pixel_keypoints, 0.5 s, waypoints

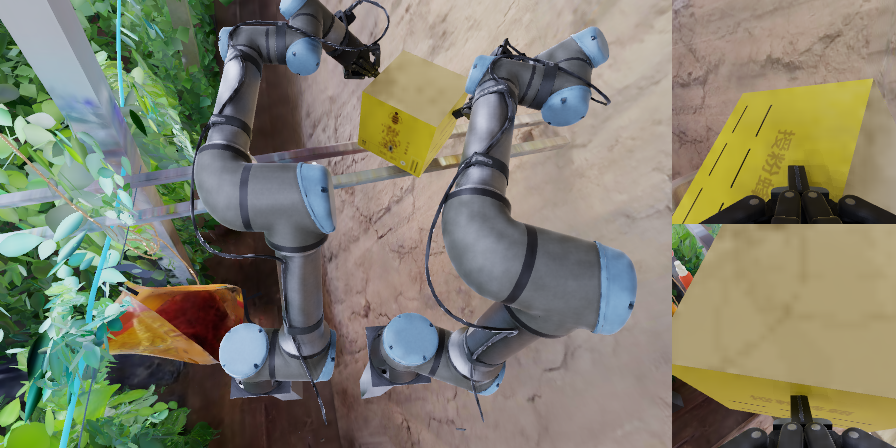R 320 -289 924, -57 14 81, 45 -78 45, 0. L 119 -417 993, 70 24 67, 71 -31 -63, 0. Camera 2672, -1 -50 -87

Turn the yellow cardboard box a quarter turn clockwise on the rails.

R639336461597364469600356469 L516236510549274498541281505
